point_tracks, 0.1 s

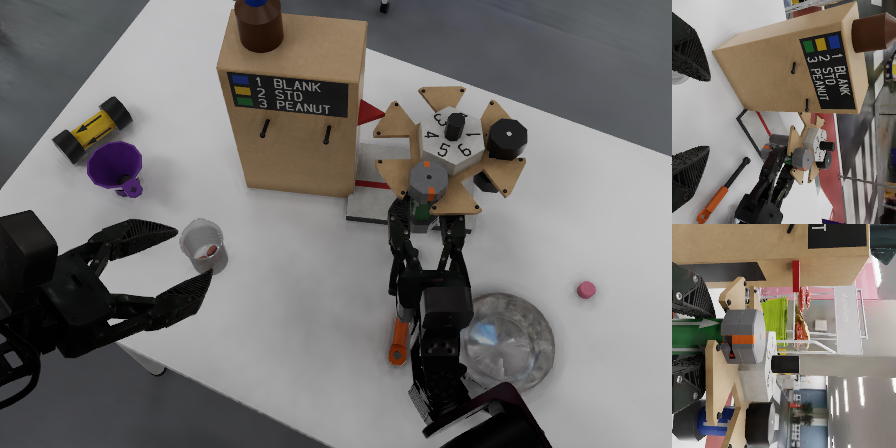R 113 -39 815, 1 -90 43, 100 0 -1, 32. L -156 32 690, 65 -32 69, 68 65 -34, 61. Camera 826, 0 -44 -90
0: (428.8, 281.6, 0.763)
1: (403.3, 193.8, 0.815)
2: (443.6, 194.0, 0.815)
10: (91.5, 296.8, 0.608)
11: (215.5, 278.6, 0.676)
12: (170.8, 228.5, 0.704)

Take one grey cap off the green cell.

0: (439.8, 284.2, 0.760)
1: (418.7, 195.7, 0.812)
2: (449.7, 196.0, 0.811)
10: (112.1, 289.3, 0.611)
11: (236.5, 280.8, 0.673)
12: (197.1, 226.3, 0.703)
